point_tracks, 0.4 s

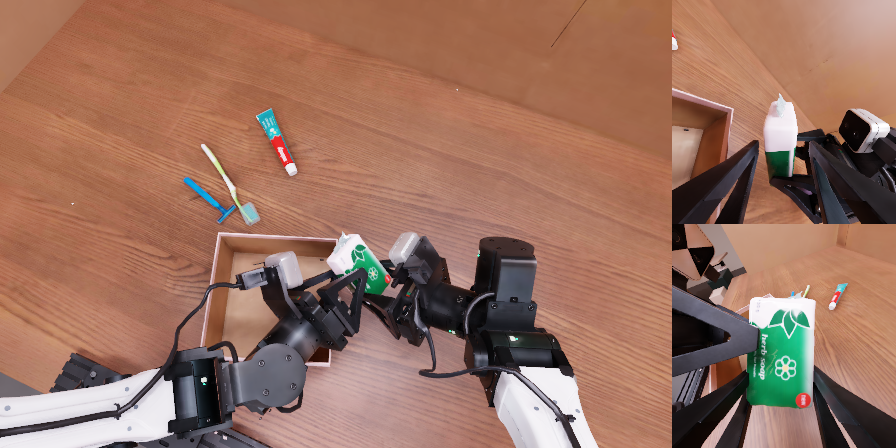R 51 81 621, -79 -21 57, 53 -70 48, 51. L 13 72 596, 60 -62 50, 58 -9 -81, 51. Camera 760, 0 -33 -94
0: (456.2, 310.7, 0.552)
1: (360.3, 303.3, 0.604)
2: (385.9, 263.7, 0.638)
10: (286.6, 348.5, 0.536)
11: (363.3, 279.2, 0.567)
12: (330.5, 278.9, 0.625)

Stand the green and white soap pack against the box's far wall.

0: (456.2, 310.6, 0.552)
1: (361.6, 301.4, 0.606)
2: (385.1, 265.2, 0.637)
10: (286.2, 349.1, 0.538)
11: (362.2, 279.9, 0.570)
12: (329.9, 279.6, 0.627)
